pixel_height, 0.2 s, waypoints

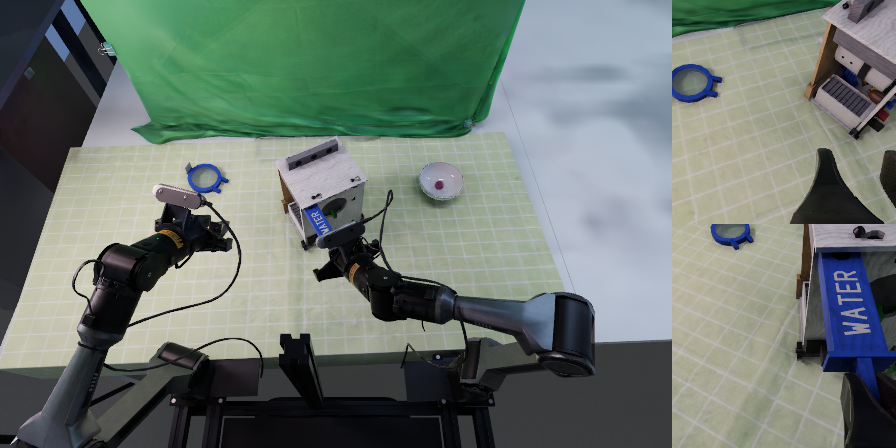R 0 736 359, -38 62 69, 88 1 48, 8. L -229 646 364, 26 68 69, 95 -4 -32, 32. Camera 934, 0 87 49, 100 0 0

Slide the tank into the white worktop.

R333244198500500500492 L215224288500500500500
